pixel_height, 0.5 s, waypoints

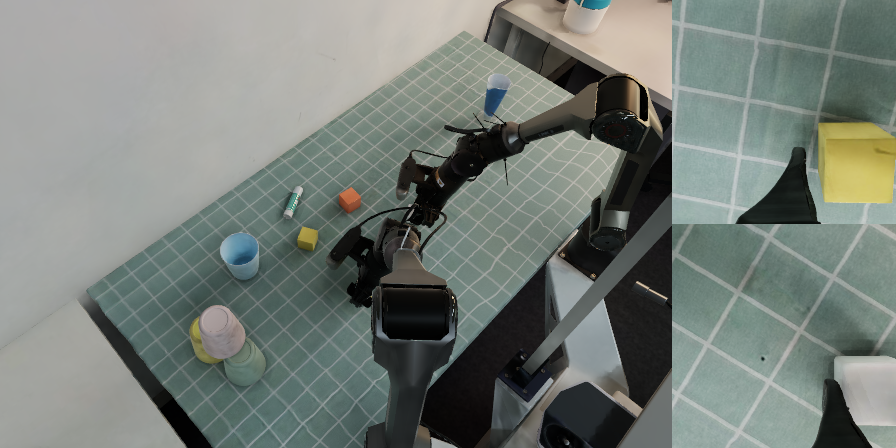R 182 956 644, -28 96 7, 23 0 97, 34. L 66 954 462, -17 98 9, 57 2 82, 65. Camera 985, 0 84 54, 100 0 0

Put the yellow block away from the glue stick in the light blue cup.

R418212028499499500526 L365288030501498501477
